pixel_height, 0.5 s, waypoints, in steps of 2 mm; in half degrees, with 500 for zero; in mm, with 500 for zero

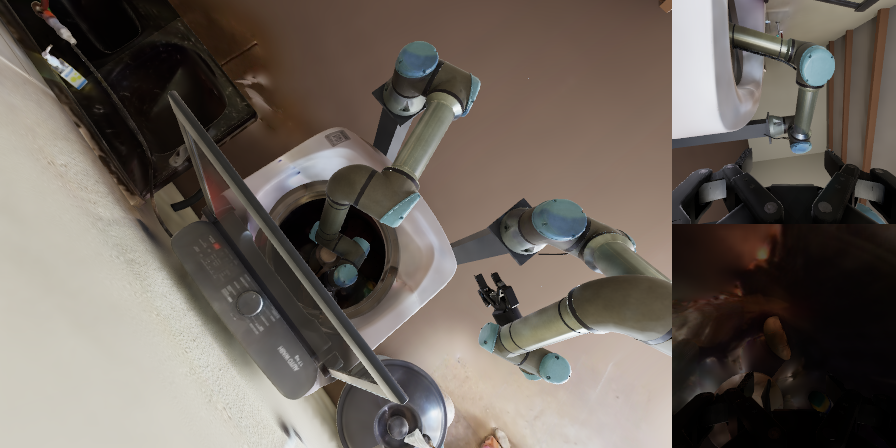R -77 1587 35, -38 92 -10, -91 -36 19, 87. L 453 1140 57, -43 -5 90, 13 -99 1, 88. Camera 1806, 0 98 18, 100 0 0

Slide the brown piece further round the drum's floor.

R362273079519499441501 L486274333
